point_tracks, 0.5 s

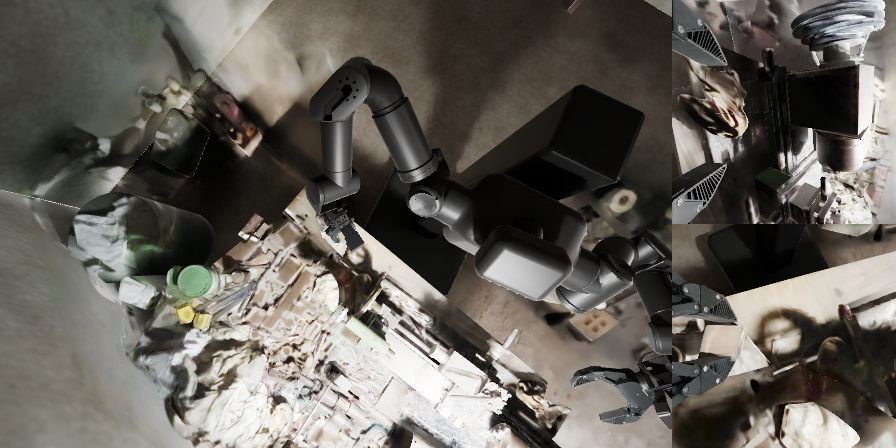R 24 43 1126, 17 36 92, -85 53 -5, 42. L 672 494 887, -63 58 52, -63 -77 10, 108. Camera 1176, 1 -14 -99
0: (337.3, 224.0, 1.016)
1: (350.3, 231.6, 1.128)
2: (335.4, 241.0, 1.125)
10: (627.0, 389.4, 0.825)
11: (563.1, 383.8, 0.894)
12: (595.5, 422.1, 0.881)

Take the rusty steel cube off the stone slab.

0: (343.0, 226.0, 0.998)
1: (354.2, 233.9, 1.110)
2: (342.5, 242.4, 1.107)
